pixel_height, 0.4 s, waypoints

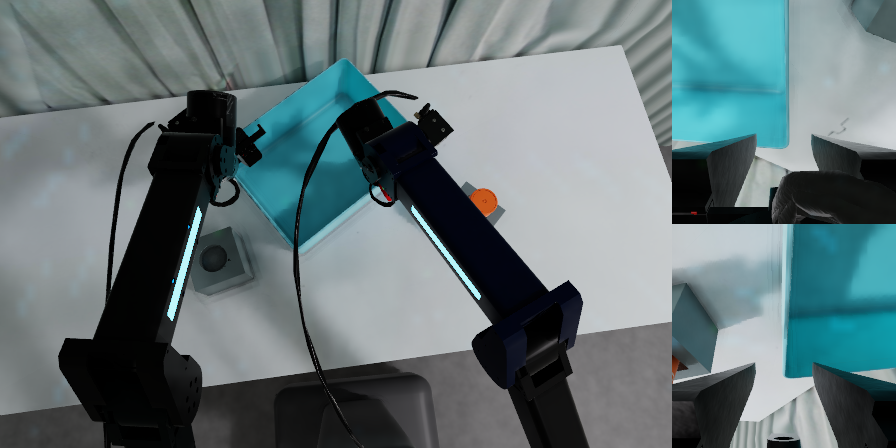R 118 687 299, 30 86 40, -65 -12 75, 47. L -191 678 289, -15 92 36, -78 12 -62, 47. Camera 827, 0 96 26, 100 0 0

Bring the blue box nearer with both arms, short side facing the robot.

R403164136502503499499 L228169137495499499499
